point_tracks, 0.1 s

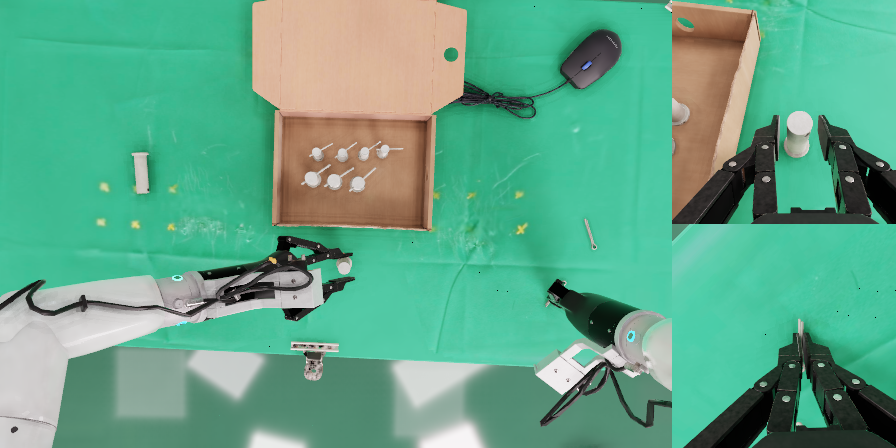R 347 117 859, 1 -4 100, -80 -61 -2, 3. L 14 66 828, 75 -10 65, 9 100 4, 32. Camera 871, -1 4 -100
0: (589.9, 313.8, 0.739)
1: (560.9, 302.4, 0.859)
2: (549.4, 293.6, 0.859)
10: (280.8, 280.0, 0.751)
11: (346.7, 284.3, 0.830)
12: (343.7, 250.2, 0.827)

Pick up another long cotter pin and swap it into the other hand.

0: (592.8, 314.4, 0.733)
1: (562.5, 302.3, 0.853)
2: (552.6, 294.5, 0.853)
10: (277.2, 281.5, 0.747)
11: (344.6, 285.1, 0.825)
12: (341.4, 250.8, 0.822)
